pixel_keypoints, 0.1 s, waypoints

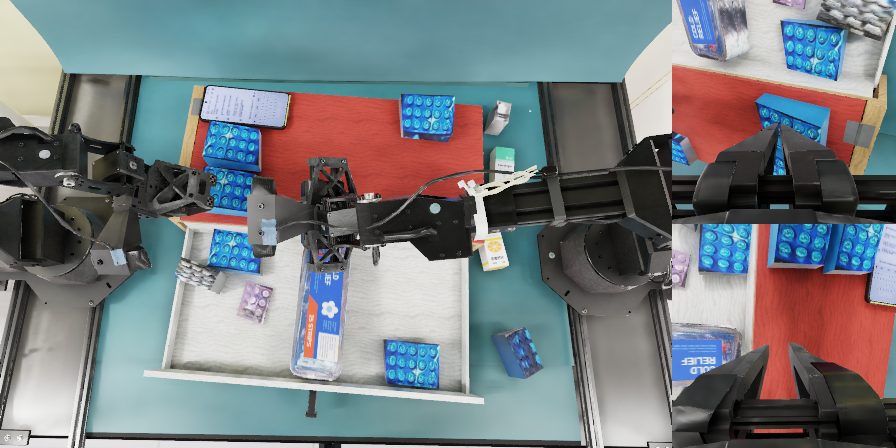R -41 -18 647, -39 -8 92, 1 -100 -8, 14. L -200 -27 654, 42 22 88, -91 4 42, 0. Camera 806, 1 -28 -96

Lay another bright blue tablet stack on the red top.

R476521525451521521450492521 L287470519347502515358502516
